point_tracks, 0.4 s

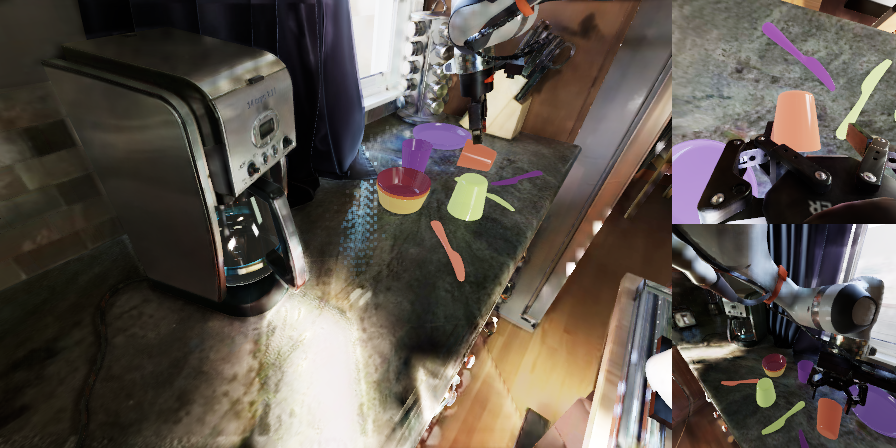R 378 -224 853, 26 85 45, -44 52 -73, 88. Camera 428, 1 -79 -61
0: (477.0, 91.1, 0.799)
1: (482.5, 132.1, 0.892)
2: (477.5, 145.6, 0.814)

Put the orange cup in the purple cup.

0: (452.2, 99.6, 0.842)
1: (473.8, 133.5, 0.915)
2: (467.7, 147.7, 0.838)
